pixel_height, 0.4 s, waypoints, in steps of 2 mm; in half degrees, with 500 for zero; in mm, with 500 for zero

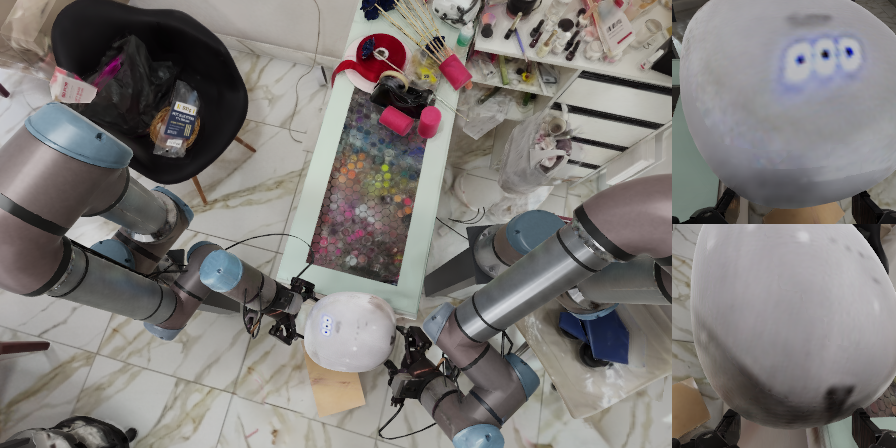R 131 984 -19, -38 76 53, 31 -44 85, 88. L -66 997 36, 55 78 -29, -36 -9 -93, 88. Camera 1858, 0 96 27, 100 1 0

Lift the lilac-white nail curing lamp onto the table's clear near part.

R393332446501503501500 L314306441500503498500
